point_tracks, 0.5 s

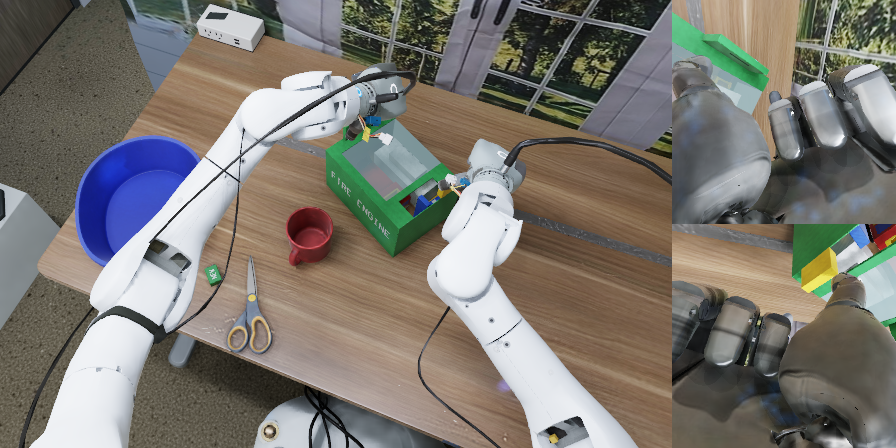R 216 -82 1002, -11 28 95, -75 60 -27, 57, tips -62 -129 235, -60 -199 236, -23 -142 136, -2 -144 133, 17 -151 126. L 52 -195 1036, -39 -10 92, 73 -65 23, 69, tips -86 125 221, -88 206 222, -45 148 126, -24 150 123, -4 157 116. Camera 1034, 0 -46 -89
0: (484.7, 148.8, 0.888)
1: (475.1, 164.2, 1.012)
2: (444.5, 189.9, 0.991)
3: (-0.062, -0.129, 0.235)
4: (-0.060, -0.199, 0.236)
5: (-0.023, -0.142, 0.136)
6: (-0.002, -0.144, 0.133)
7: (0.017, -0.151, 0.126)
10: (396.8, 110.6, 0.926)
11: (382.0, 101.0, 1.046)
12: (346.8, 130.8, 1.026)
13: (-0.086, 0.125, 0.221)
14: (-0.088, 0.206, 0.222)
15: (-0.045, 0.148, 0.126)
16: (-0.024, 0.150, 0.123)
17: (-0.004, 0.157, 0.116)

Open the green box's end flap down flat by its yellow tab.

0: (474.1, 158.1, 0.904)
1: (466.9, 173.6, 1.028)
2: (435.1, 196.7, 1.008)
10: (366.6, 90.9, 0.941)
11: (377.0, 92.4, 1.067)
12: (332.4, 126.0, 1.053)
13: (-0.089, 0.118, 0.220)
14: (-0.092, 0.214, 0.220)
